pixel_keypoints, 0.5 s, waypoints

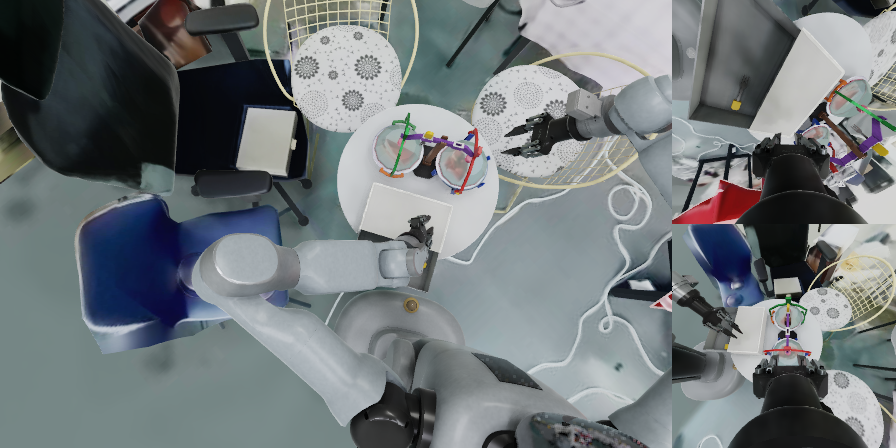R 420 -197 902, -40 2 91, 25 -96 13, 44. L 262 -4 1021, 48 -31 82, -26 -94 -20, 32. Camera 1141, 0 -12 -99

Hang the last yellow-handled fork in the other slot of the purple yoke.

R715363500667401499672361500 L593552502593533525588564515
